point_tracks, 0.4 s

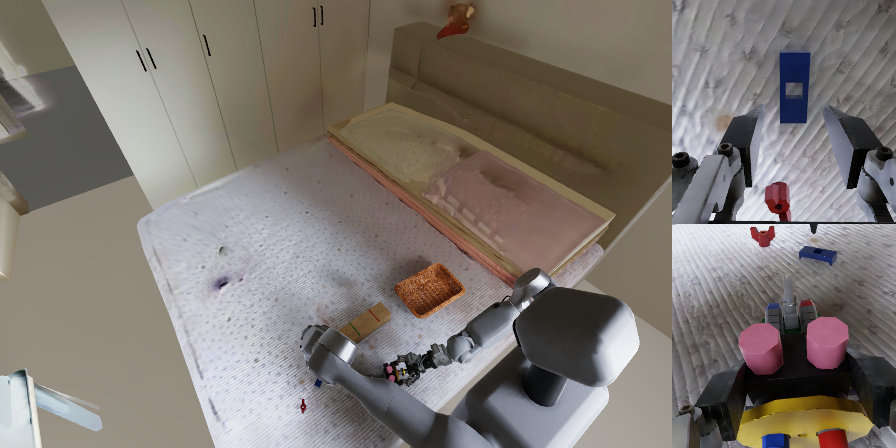R 210 599 1384, -85 46 26, -18 -72 67, 64. L -66 598 1404, 1 69 72, 91 30 -29, 40. Camera 1495, 0 -69 -73
0: (417.1, 365.4, 1.353)
1: (392.4, 387.2, 1.356)
2: (386.3, 365.6, 1.412)
10: (318.2, 361.4, 1.318)
11: (326.2, 377.0, 1.395)
12: (312.8, 370.7, 1.413)

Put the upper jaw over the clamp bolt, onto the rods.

0: (416.9, 365.9, 1.357)
1: (391.5, 384.8, 1.367)
2: (387.0, 368.5, 1.409)
10: (318.1, 361.4, 1.318)
11: (326.2, 377.0, 1.395)
12: (312.7, 370.7, 1.413)
